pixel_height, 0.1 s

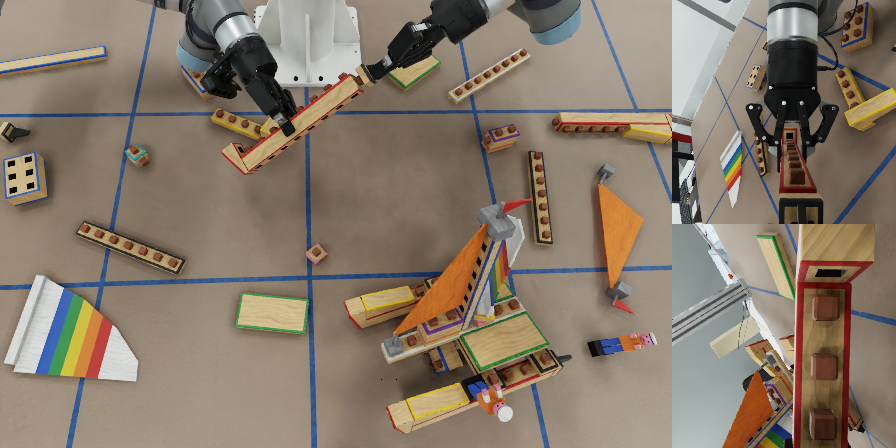R -50 646 475, 52 27 -81, 37 78 50, 32. L 97 542 522, -77 58 -28, 39 77 51, 6. Camera 816, 4 91 41, 100 -5 0

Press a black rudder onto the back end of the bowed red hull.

R292130170500500500468 L378071274500500500494
